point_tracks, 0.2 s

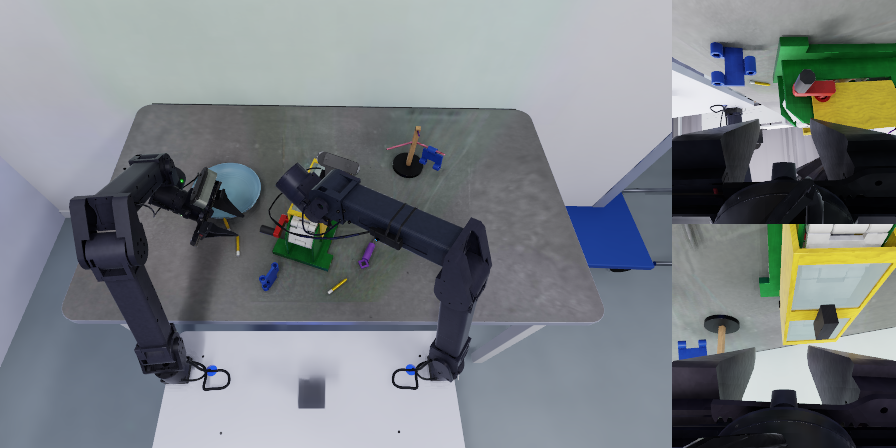R -8 -71 878, 13 -22 97, -96 -29 6, 44. L -241 1 912, 84 38 39, 19 -88 43, 46. Camera 928, 2 -52 -85
0: (324.3, 202.2, 0.762)
1: (345.6, 197.5, 0.876)
2: (319.2, 189.6, 0.880)
10: (187.3, 205.0, 0.865)
11: (240.7, 212.7, 0.926)
12: (232.3, 236.8, 0.898)

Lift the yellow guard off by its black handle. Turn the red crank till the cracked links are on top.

0: (315.2, 199.0, 0.764)
1: (339.9, 195.5, 0.876)
2: (314.0, 187.9, 0.883)
10: (195.8, 202.2, 0.887)
11: (247.3, 214.0, 0.942)
12: (237.0, 236.5, 0.913)
